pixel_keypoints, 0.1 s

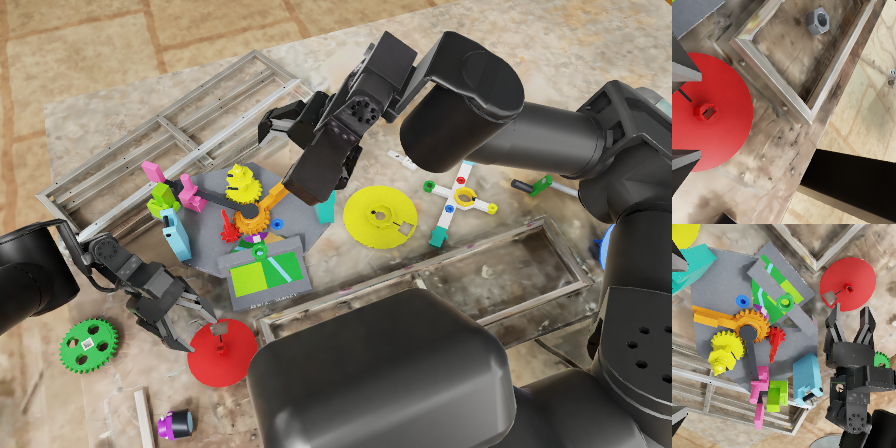R -59 -83 684, -49 30 82, -78 -56 -27, 94. L -234 185 843, 60 69 42, -52 73 -44, 52. Camera 877, 0 -52 -86

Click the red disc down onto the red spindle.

R516344495499454484437363495 L311595500351686502376638499
